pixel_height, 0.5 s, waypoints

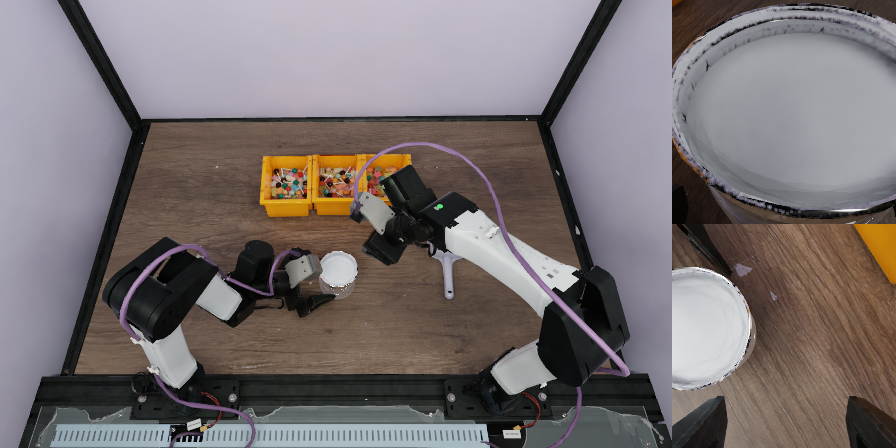R 72 800 449, -42 86 28, 51 -4 86, 52. L -34 914 414, 86 43 28, 31 0 -95, 87. Camera 945, -1 85 52, 100 1 0

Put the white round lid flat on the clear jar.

R379248140495497500501 L293280080500505498501
